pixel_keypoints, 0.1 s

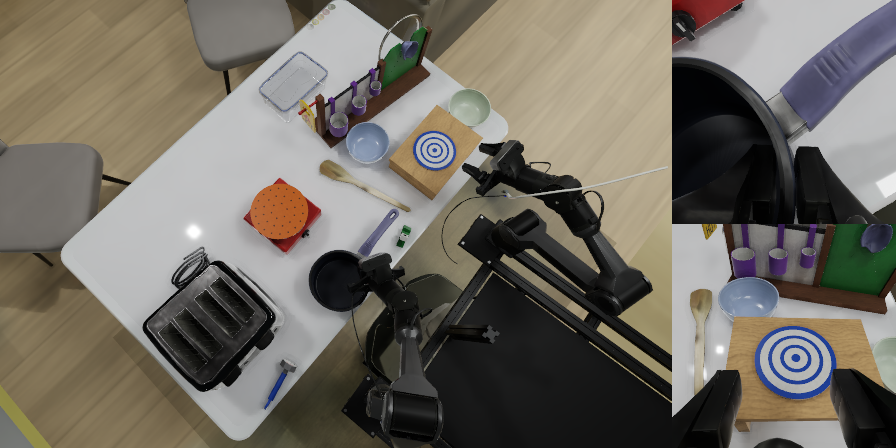R 347 -162 980, -60 -44 67, 66 -74 11, 50. L 81 120 1089, -36 -34 87, 93 -26 28, 10. Camera 1154, 0 -25 -97

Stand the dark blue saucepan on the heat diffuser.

R683428500631416500647389500 L550593459533557459526560462
